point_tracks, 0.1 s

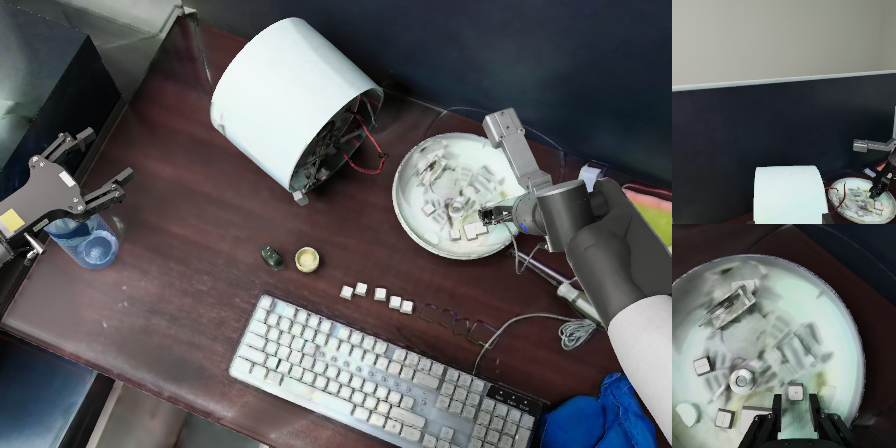R 248 -24 1141, -12 -3 99, 95 -28 10, 25. L -266 -75 843, 71 -61 35, 70 67 -24, 65. Camera 1089, 0 -35 -94
0: (525.1, 209.4, 1.022)
1: (482.8, 212.6, 1.139)
2: (509.8, 204.4, 1.143)
10: (11.7, 222.8, 0.800)
11: (126.0, 183.1, 0.832)
12: (79.7, 134.7, 0.853)

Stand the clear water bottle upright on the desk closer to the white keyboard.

0: (530.5, 210.4, 1.001)
1: (486.9, 213.6, 1.118)
2: (514.5, 205.2, 1.122)
10: (11.5, 222.7, 0.800)
11: (126.3, 183.5, 0.832)
12: (79.4, 134.4, 0.853)
